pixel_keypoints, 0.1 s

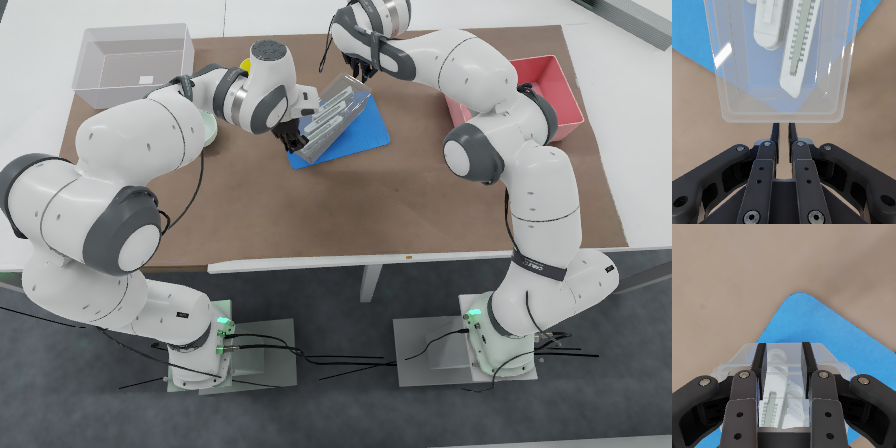R 71 -433 1181, 2 37 93, 77 58 -25, 28. L -124 -207 1094, 2 38 93, 78 58 -25, 12. Camera 1026, -2 -37 -93

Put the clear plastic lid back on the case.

R526232501519275500530285502 L449347501460392500449381502
